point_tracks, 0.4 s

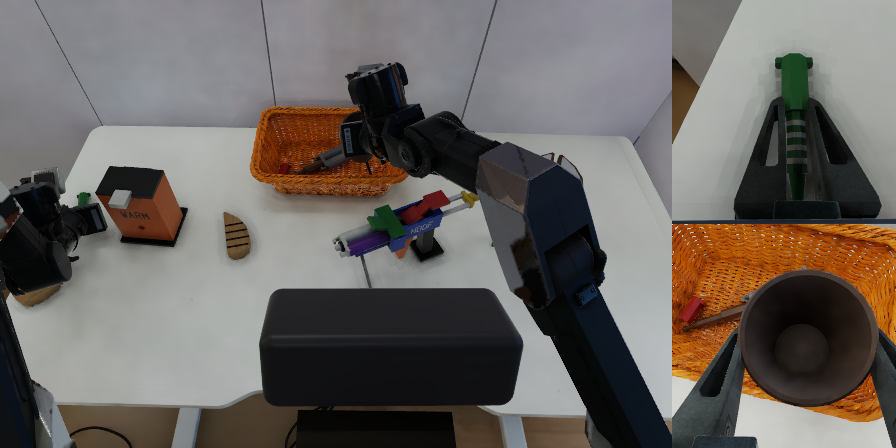R 46 -157 777, -20 -28 94, 97 -19 15, 68. L -481 -28 865, -23 -37 90, 96 -21 16, 16. Camera 694, 0 -59 -80
0: (384.7, 138.7, 0.664)
1: (338.1, 135.6, 0.770)
2: (387.9, 127.5, 0.784)
10: (62.2, 234.2, 0.757)
11: (91.4, 207.5, 0.868)
12: (71.6, 211.4, 0.862)

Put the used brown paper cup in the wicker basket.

0: (380.9, 158.0, 0.741)
1: (338.8, 153.9, 0.846)
2: (382.8, 145.4, 0.860)
10: (62.1, 234.1, 0.757)
11: (88.2, 208.1, 0.867)
12: (74.8, 210.7, 0.863)
